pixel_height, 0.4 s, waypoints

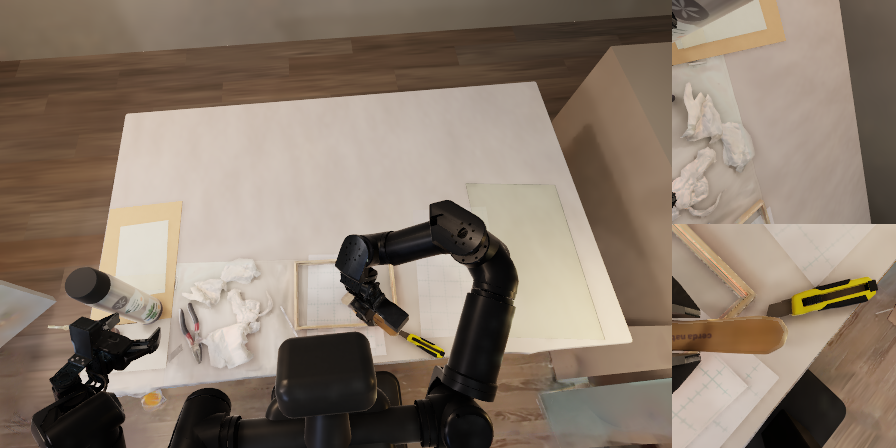R 96 1111 194, 24 95 -22, -69 0 -73, 28. L -476 931 154, 26 59 76, 95 -2 -31, 107. Camera 1184, -1 92 40, 100 1 0

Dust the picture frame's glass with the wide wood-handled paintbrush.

R393297103509508508472
